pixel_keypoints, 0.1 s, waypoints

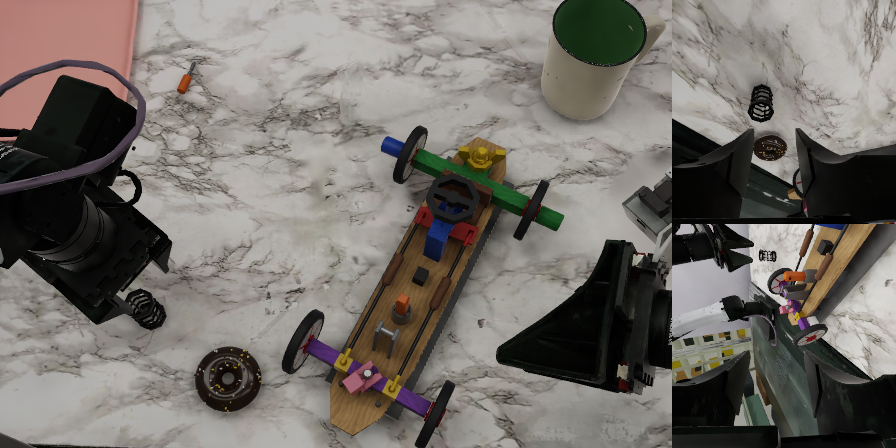R 156 102 535, -83 -9 55, 51 27 82, 61. L -197 54 653, -8 21 97, 63 -75 21, 44. Camera 697, -5 -41 -91

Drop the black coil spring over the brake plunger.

R854739499676678497704697503 L264559510309556510262636499
